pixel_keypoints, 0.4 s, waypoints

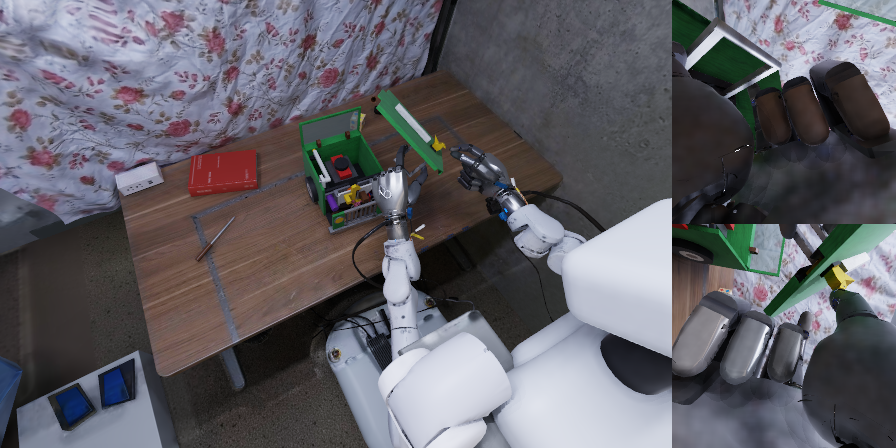R 305 -185 854, -95 -30 8, -22 46 -86, 26, tips -62 -144 231, -61 -179 230, -25 -142 141, -5 -144 132, 11 -151 128. L 202 -167 878, 40 -65 65, -72 -66 -22, 63, tips -78 128 218, -82 207 221, -35 149 126, -22 154 116, -3 163 109. Camera 963, 0 -51 -86

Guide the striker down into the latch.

R654420525609398516613412504t497506501i497493502l500500500 L540445449553397454565414441t500500500i500500500
